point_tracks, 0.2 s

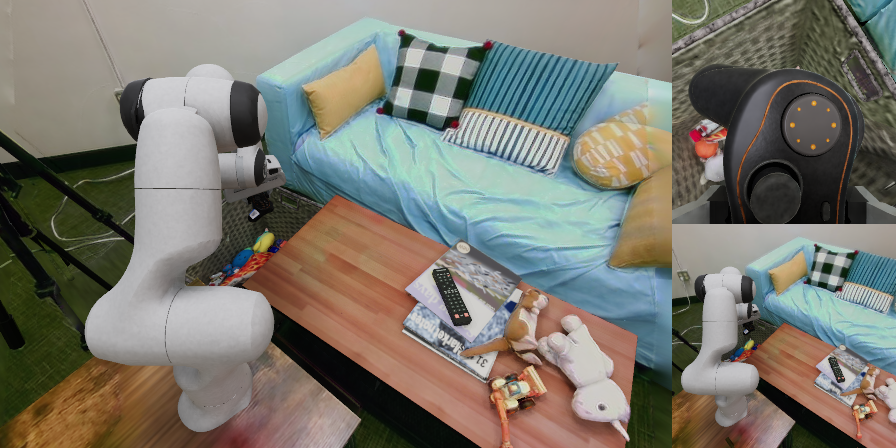R -261 -87 1171, -3 61 79, 89 -35 30, 54. Camera 1269, 0 -69 -73
0: (251.9, 171.8, 1.076)
1: (247.1, 201.7, 1.159)
2: (268.3, 194.4, 1.182)

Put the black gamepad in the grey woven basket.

0: (250.2, 177.4, 1.104)
1: (247.1, 205.7, 1.190)
2: (265.7, 199.0, 1.209)
